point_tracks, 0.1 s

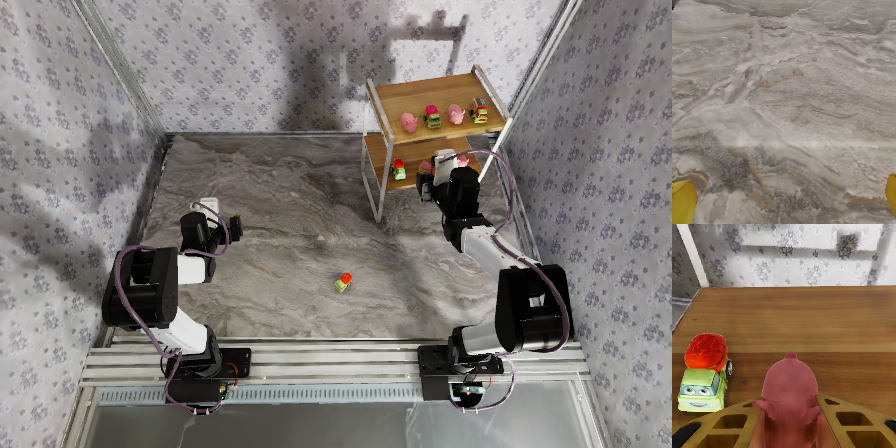R 238 -133 957, -21 -62 75, 98 -18 12, 22. L -335 -14 1041, -6 -51 86, 100 -5 4, 93. Camera 959, 0 -51 -86
0: (447.8, 199.1, 0.867)
1: (420.0, 174.1, 0.955)
2: (435.1, 171.5, 0.960)
10: (207.0, 242.3, 0.938)
11: (237.4, 218.0, 1.043)
12: (197.0, 219.9, 1.039)

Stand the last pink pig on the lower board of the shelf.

0: (446.0, 195.1, 0.881)
1: (418.7, 171.1, 0.969)
2: (431.7, 168.4, 0.973)
10: (207.0, 242.2, 0.938)
11: (237.4, 217.9, 1.043)
12: (196.9, 219.8, 1.038)
